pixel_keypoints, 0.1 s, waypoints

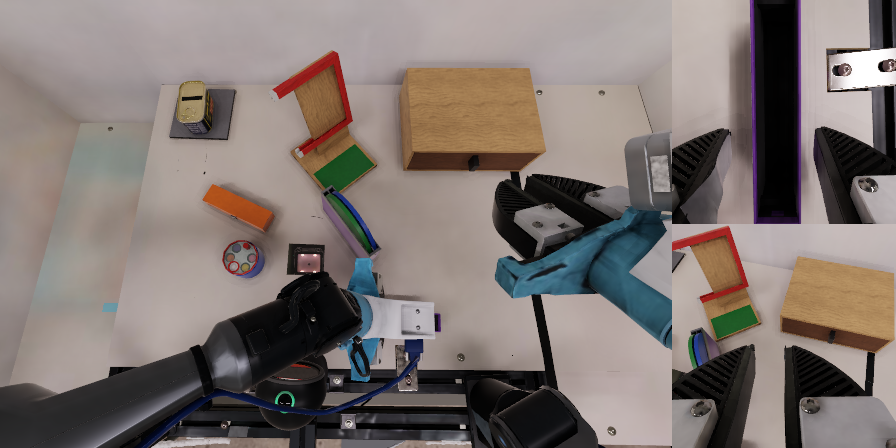R 182 -31 295, -19 -53 83, 97 -25 7, 19. L 69 156 516, 35 28 89, -6 96 -28, 57. Camera 585, -1 -28 -96

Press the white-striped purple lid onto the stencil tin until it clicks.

R815574505664460503706444504 L520636501540656511541621490
